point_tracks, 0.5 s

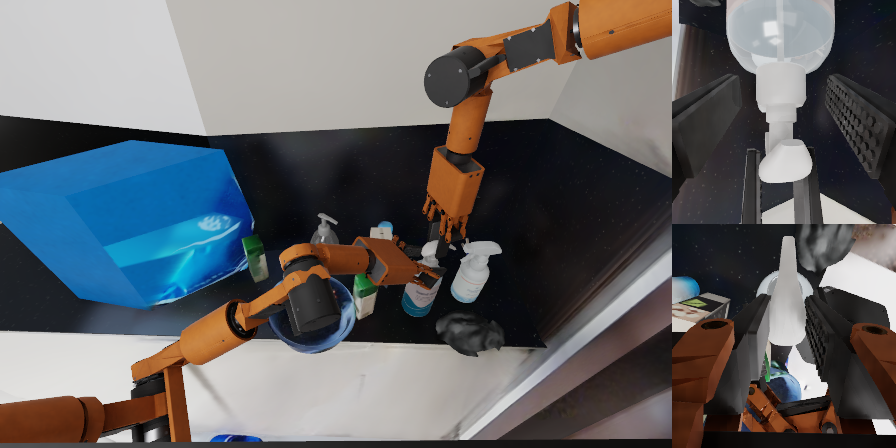R 193 41 609, 5 74 68, 30 64 -71, 22. L 187 76 641, 72 9 68, -52 -58 63, 55. Base. Camera 701, 1 -71 -70
0: (449.3, 195.3, 0.528)
1: (431.6, 238.1, 0.624)
2: (443.2, 253.2, 0.594)
10: (393.5, 260.9, 0.559)
11: (416.8, 250.0, 0.664)
12: (443.0, 274.6, 0.617)
base: (0.000, 0.000, 0.000)

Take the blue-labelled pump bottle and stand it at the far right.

0: (449.5, 195.4, 0.528)
1: (432.6, 239.3, 0.622)
2: (442.1, 251.8, 0.597)
10: (384.9, 258.0, 0.537)
11: (410.5, 246.5, 0.643)
12: (437.7, 272.2, 0.595)
